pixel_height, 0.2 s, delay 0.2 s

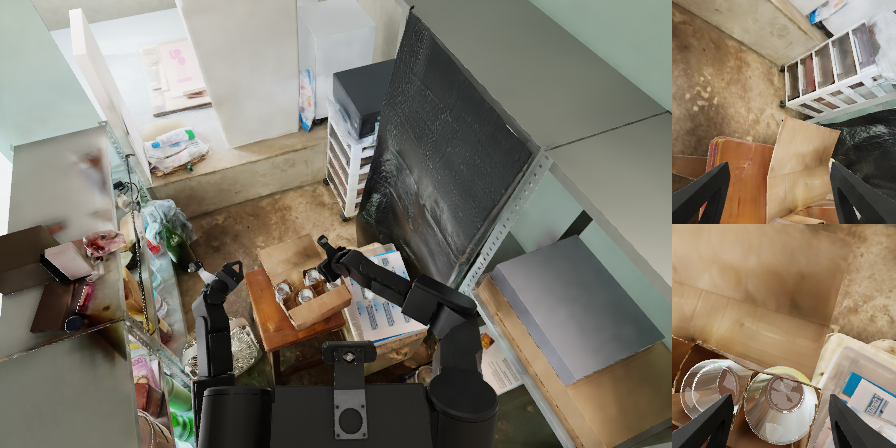R -12 1204 630, -45 81 38, 68 4 73, 61. L -298 1145 580, 20 48 86, 66 -71 24, 66. Camera 1289, 1 84 55, 100 -2 0

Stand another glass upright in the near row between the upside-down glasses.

R331259118501497500505 L233270144500500500501
